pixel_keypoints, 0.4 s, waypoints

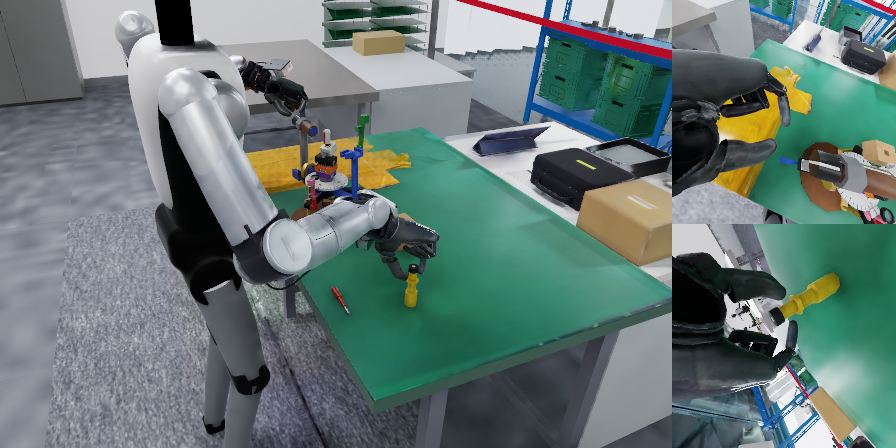R 168 107 1177, 27 96 7, 85 -27 46, 31, tips 71 132 66, 40 135 144, 26 99 68, 2 107 72, -20 113 68. L -118 -326 1575, 31 93 -20, -95 29 -14, 22, tips 49 -126 86, 7 -127 145, -8 -97 68, -29 -99 69, -49 -97 67. Camera 768, 0 -86 -51

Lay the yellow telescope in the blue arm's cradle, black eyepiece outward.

R563497502569582502584572500t500500500i500500500m500500500r500500500 L448280500452337500468329500i500501500l500500500
